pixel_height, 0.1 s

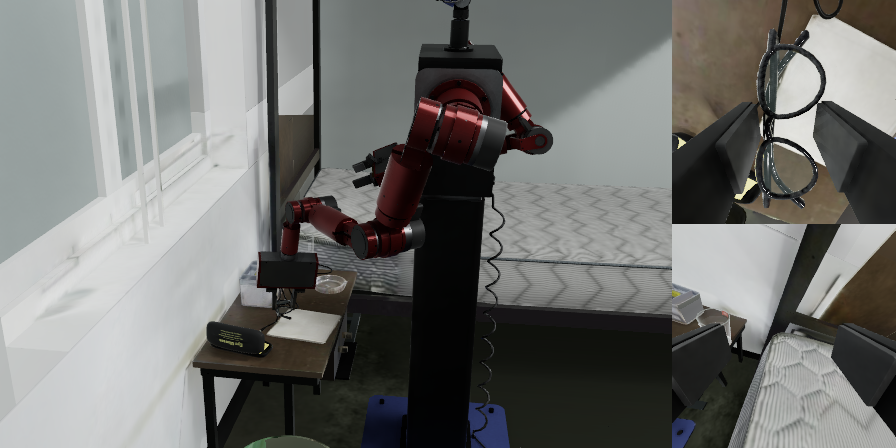R 69 644 2213, -91 40 14, 2 -30 96, 78. L -137 840 1699, -12 97 19, 98 9 16, 39. Camera 913, 0 34 94, 100 0 0

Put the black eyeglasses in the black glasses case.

R358176269500500500499 L274307072497473502497
